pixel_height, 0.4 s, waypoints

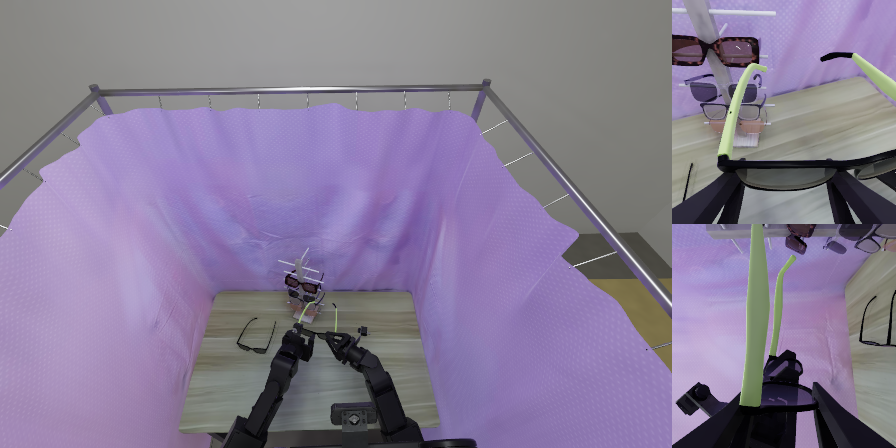R -23 1075 454, -82 2 57, 0 100 -3, 40. L -103 1079 473, 33 44 83, 94 -3 -35, 55. Camera 1371, 0 73 68, 100 0 0

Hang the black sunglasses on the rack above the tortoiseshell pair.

R306318354514491499460 L284315345515492498495
